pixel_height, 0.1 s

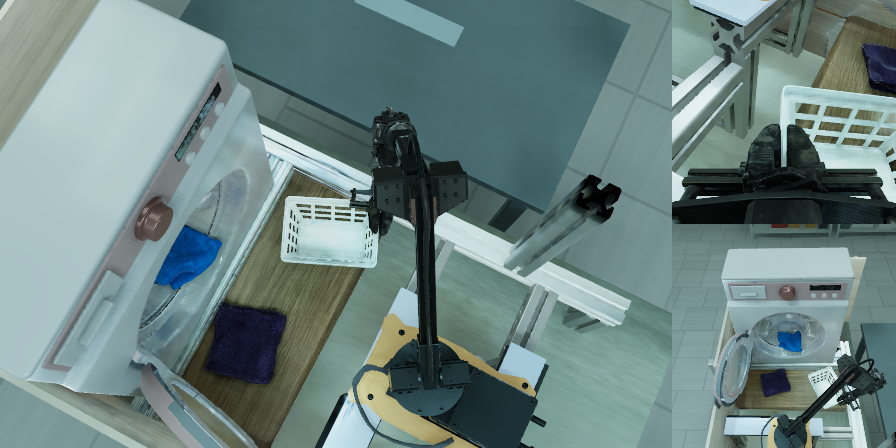R 66 1080 271, -13 47 -87, -98 -17 6, 7. Camera 1147, 0 97 25, 100 0 0

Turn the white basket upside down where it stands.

R373236088519503491493
